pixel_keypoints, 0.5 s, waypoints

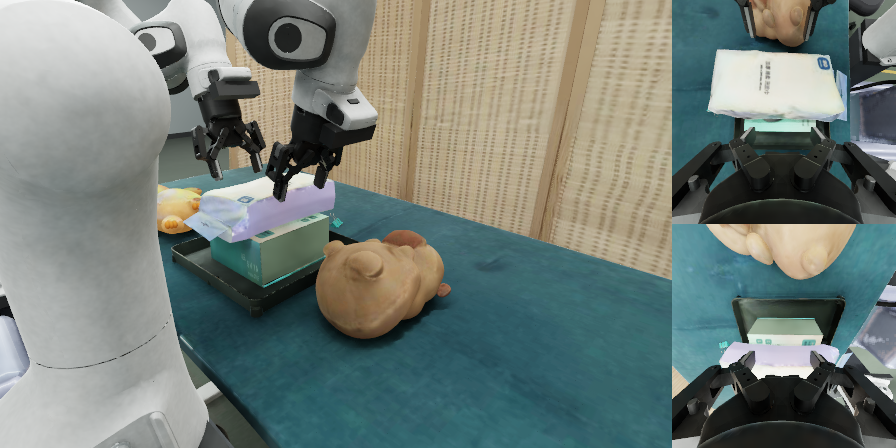R -62 -59 675, -25 77 59, -68 30 -67, 85. L -194 -102 779, 25 96 11, -67 26 -69, 85. Camera 364, 0 -92 -38

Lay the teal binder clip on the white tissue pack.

R479313429493416429443435413 L427296519424390533457381528
